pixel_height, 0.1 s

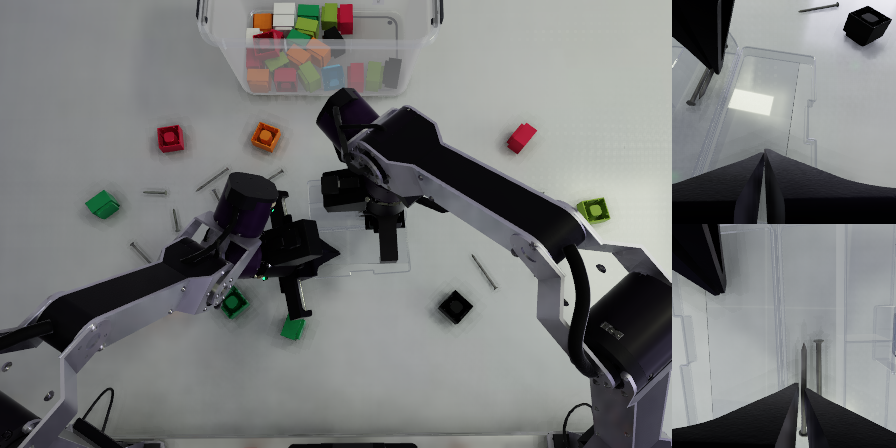R 49 726 196, -1 100 0, -4 0 100, 2. L -21 738 142, 67 72 15, 21 2 -98, 0. Camera 751, -2 97 24, 100 2 0

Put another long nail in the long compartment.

R381214023499499500498 L329257008498499502500
